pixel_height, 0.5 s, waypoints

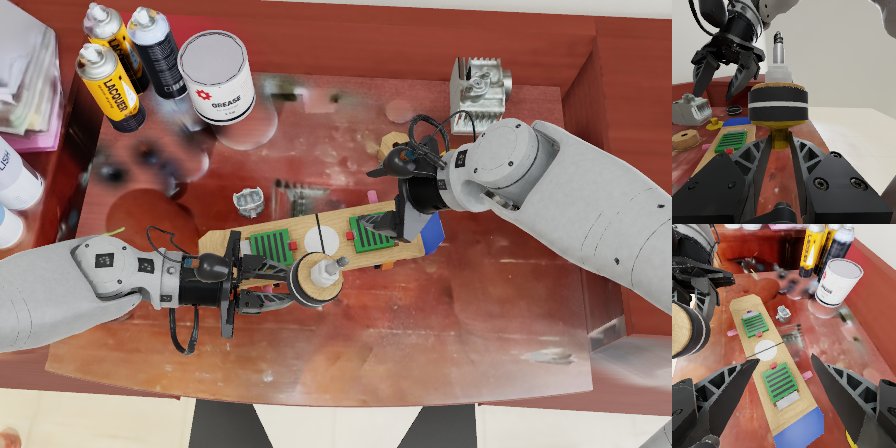R 46 796 367, -62 76 21, 27 -5 96, 71. L -49 825 242, 98 21 0, 0 -1 -100, 22. Camera 972, 0 93 38, 100 0 0

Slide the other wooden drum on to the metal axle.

R398155069500573511501 L301287147500500500478
